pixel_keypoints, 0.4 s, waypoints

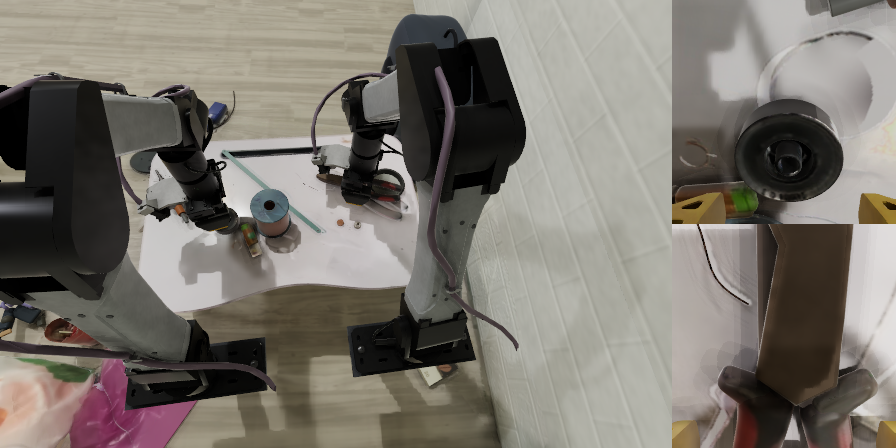R 49 -90 744, -6 42 90, 20 -88 43, 67. L -238 -29 640, -5 43 90, -34 -86 39, 51. Camera 650, 7 -41 -91

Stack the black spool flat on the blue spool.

R529393500518463502525421498 L359424494376451497383500495
